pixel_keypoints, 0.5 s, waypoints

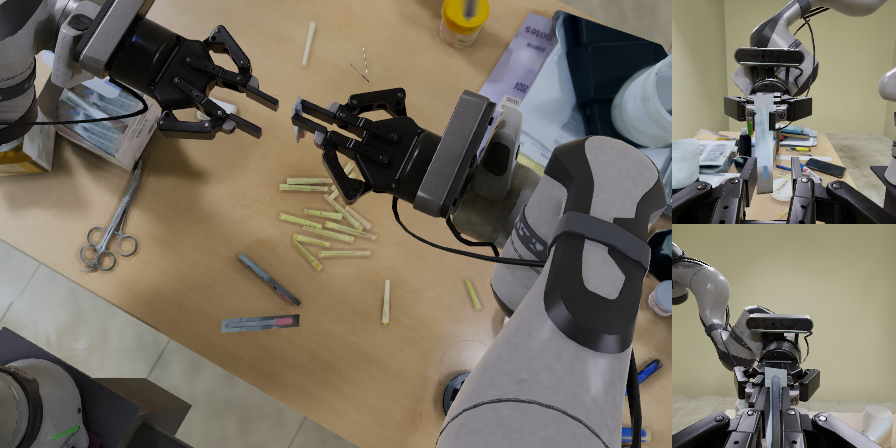R -28 -111 785, -90 -42 9, 43 -88 18, 12. L -83 -118 821, 88 46 -6, -47 86 -20, 32. Camera 1095, 0 -20 -98

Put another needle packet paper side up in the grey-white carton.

R578413500468353502477328499 L331254499418355496441288496
